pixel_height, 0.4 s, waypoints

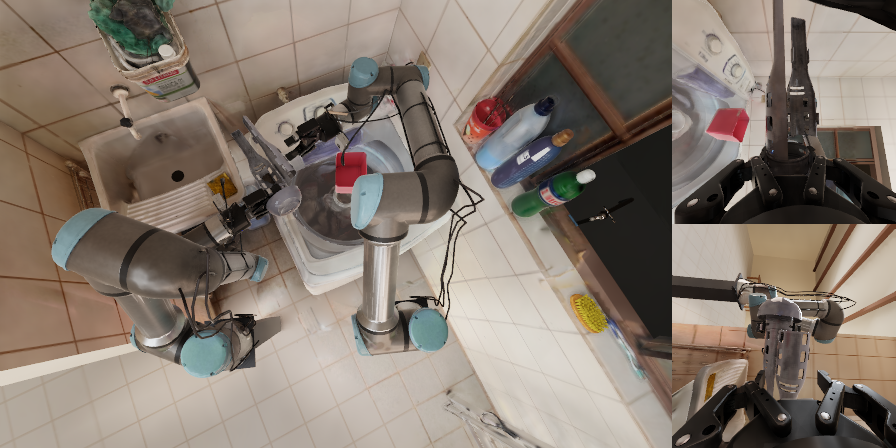R -102 813 422, -79 -5 -61, 8 -100 -1, 83. L -120 837 305, 82 1 57, 0 -100 0, 65. Camera 993, 5 97 25, 100 -5 0

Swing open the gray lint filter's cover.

R286142230566488478485 L280192157500500500459
